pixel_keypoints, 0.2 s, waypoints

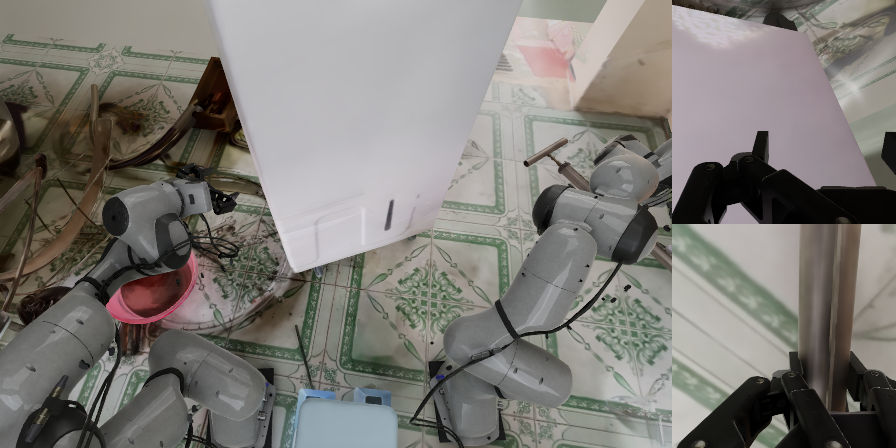R 885 -42 1309, 3 46 89, 85 -47 22, 38. L -288 -105 1051, 33 -27 90, -73 -68 6, 89. Camera 1214, -1 -48 -88

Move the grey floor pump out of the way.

R791440522766473522771468517 L361443518380403510405452515
